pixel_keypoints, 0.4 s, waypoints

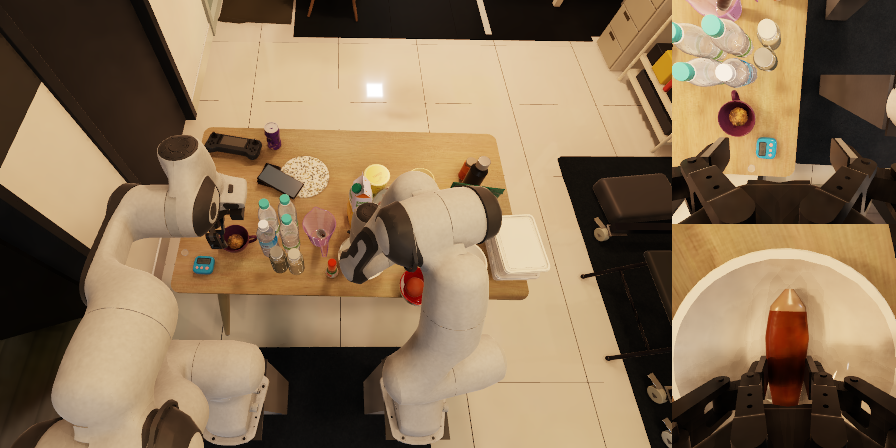R 82 116 1315, -2 45 89, -37 83 -42, 30. L -279 11 968, -1 45 89, 3 89 -45, 85. Camera 1257, 2 -45 -89

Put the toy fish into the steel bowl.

R535509452531530451530537461
